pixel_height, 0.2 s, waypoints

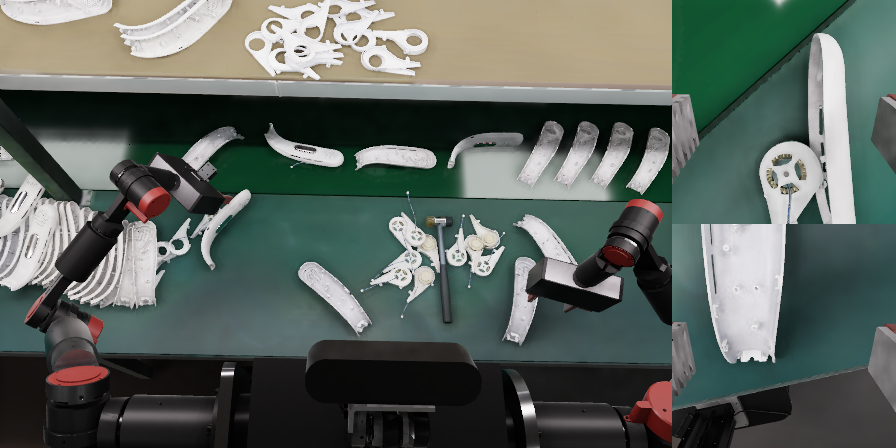R 445 1075 277, 1 100 0, 96 -1 -28, 66. L -250 1104 536, 34 88 33, 73 -2 -69, 66. Camera 1202, 1 92 38, 100 -1 0

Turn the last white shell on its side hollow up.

R550301128500500500499 L216207090494487507501
